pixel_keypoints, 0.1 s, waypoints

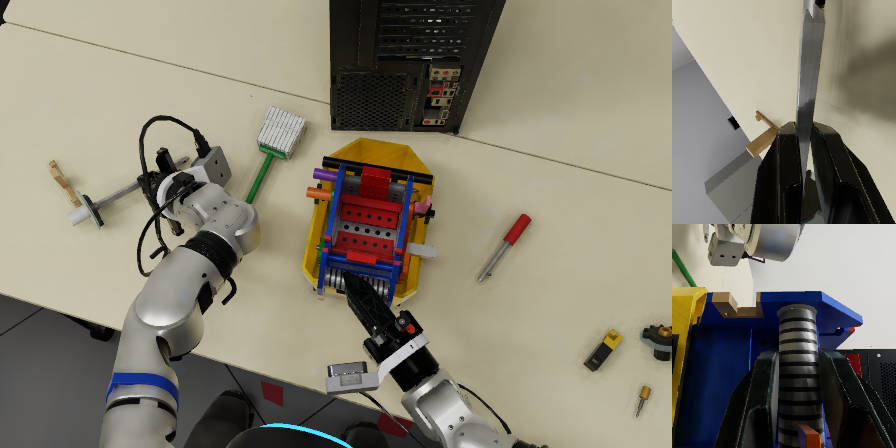R 16 66 795, -59 -77 25, 0 -31 -95, 21. L -265 -57 982, -67 -23 71, 27 81 52, 8. Camera 942, 0 -32 -95

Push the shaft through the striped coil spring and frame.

R581717500514591487515585512 L355465501312447499307429503
